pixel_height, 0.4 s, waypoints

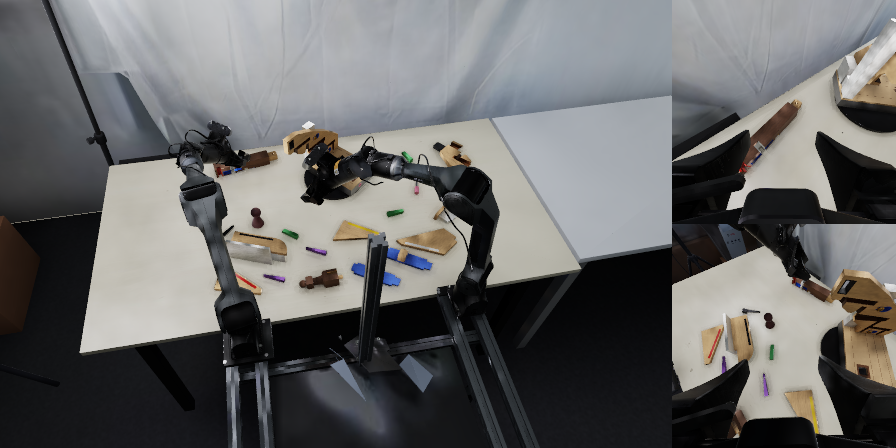R -59 926 879, -58 74 34, 46 -4 89, 88. L -318 1019 1114, 39 61 69, 87 1 -50, 81. Camera 1146, 0 78 63, 100 0 0

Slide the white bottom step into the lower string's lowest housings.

R288218139486482485501 L221159063507495495501
